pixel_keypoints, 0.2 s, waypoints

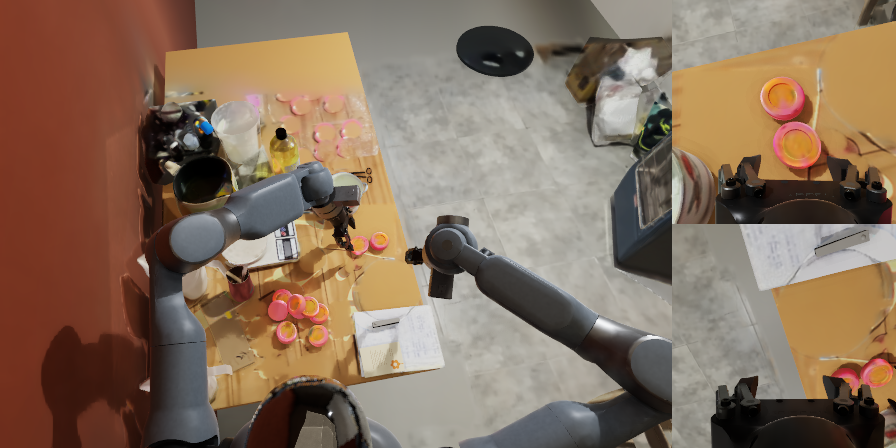R 222 92 1081, 4 16 99, -99 -11 6, 67. L 49 42 1246, 34 46 82, -9 88 -46, 69. Camera 1146, 1 -50 -87

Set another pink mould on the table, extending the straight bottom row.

R597549500607558500569551500 L497522461511571468511522469
